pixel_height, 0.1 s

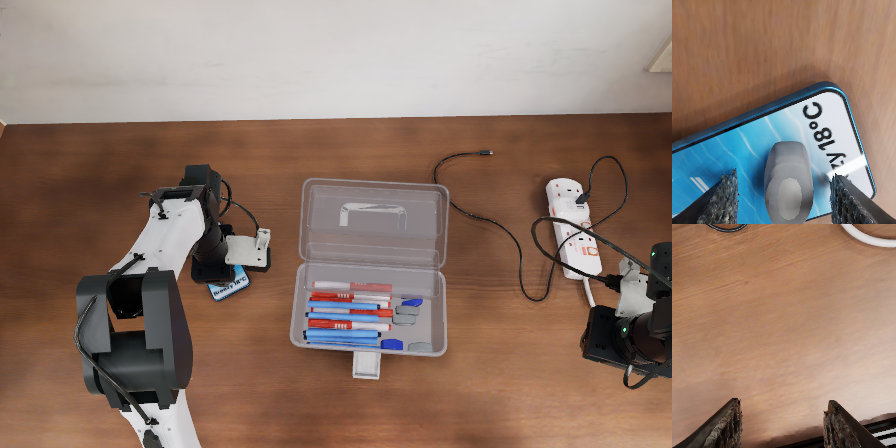R 365 701 154, 5 99 14, 95 0 -31, 38. L -228 851 330, 0 100 -2, 7 -2 -100, 43. Camera 878, -2 89 45, 100 2 0

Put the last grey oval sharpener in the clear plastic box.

R601346177500500500501 L223271027500500500496
